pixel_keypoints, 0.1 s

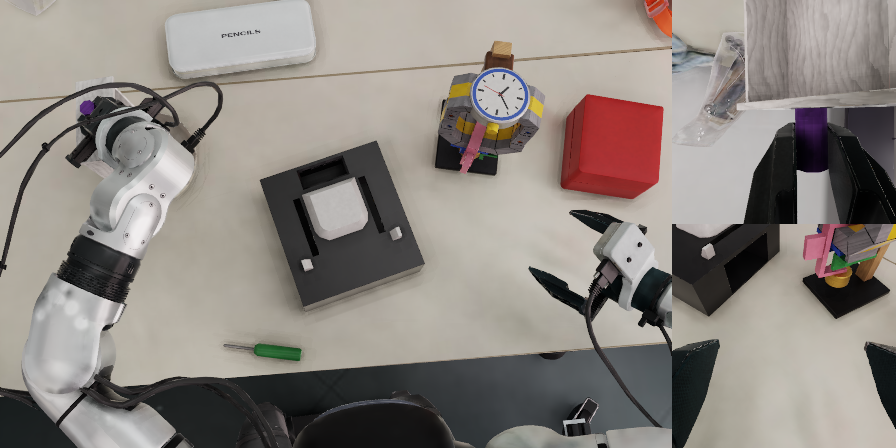R 261 24 845, -70 -43 57, 62 -76 20, 83. L -263 -121 778, -59 -38 71, -62 78 -11, 16. Camera 938, 0 -24 -97

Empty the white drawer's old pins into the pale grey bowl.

R818604500695583499746479500 L304380494254337494265317492
